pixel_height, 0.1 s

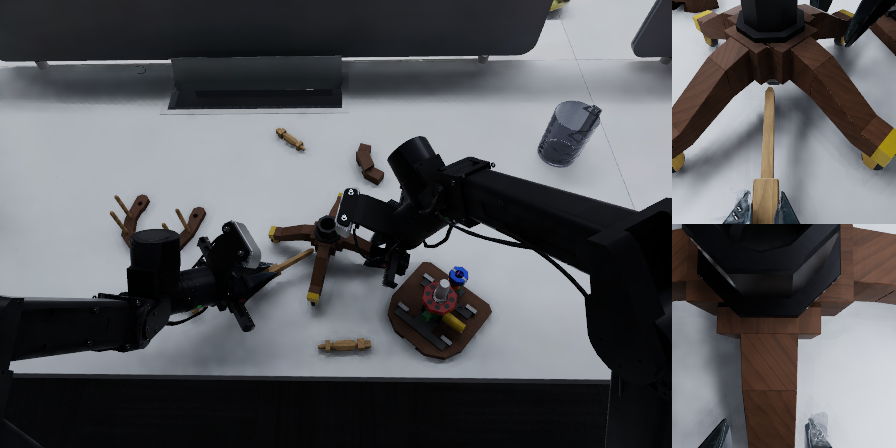R 41 671 377, -46 88 10, 24 1 97, 37. L -126 667 342, 75 48 46, 52 1 -86, 12. Camera 707, -2 84 54, 100 3 0

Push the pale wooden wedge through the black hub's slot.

R374251036501501499499 L268273040499501499488
